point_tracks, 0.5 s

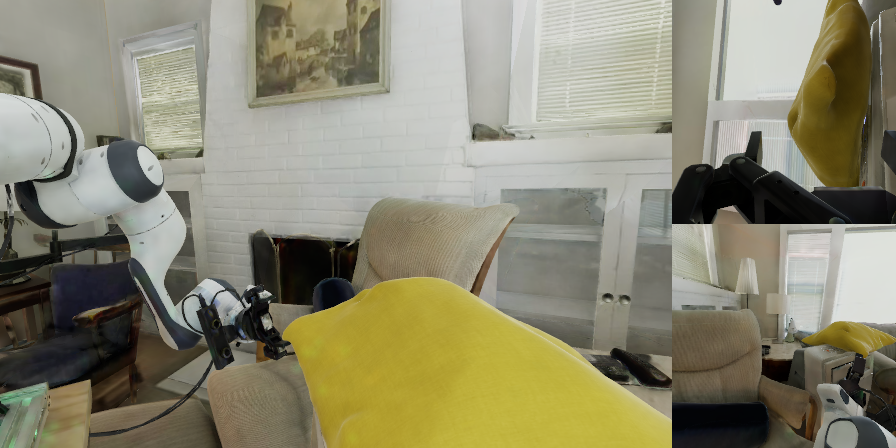R -108 185 670, 55 -26 -80, 35 93 -7, 88. Camera 532, -1 -99 -14
0: (256.5, 323.1, 0.766)
1: (269.8, 294.1, 0.674)
2: (289.1, 347.6, 0.667)

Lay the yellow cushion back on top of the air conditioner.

0: (255.1, 324.1, 0.769)
1: (266.3, 294.9, 0.677)
2: (285.9, 348.3, 0.668)
